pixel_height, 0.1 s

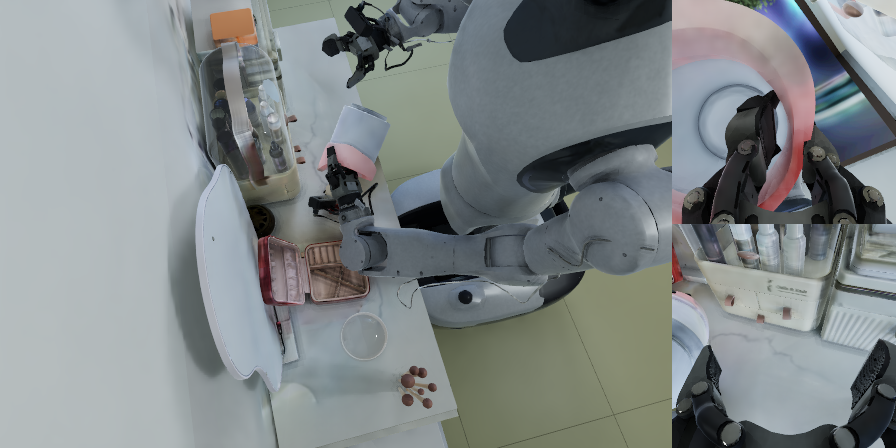R -7 773 672, -85 28 -46, -47 2 88, 121. L -4 810 464, -29 -17 94, -68 -66 -33, 10. Camera 961, 0 94 33, 100 0 0

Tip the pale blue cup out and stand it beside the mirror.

L336143173507500497490
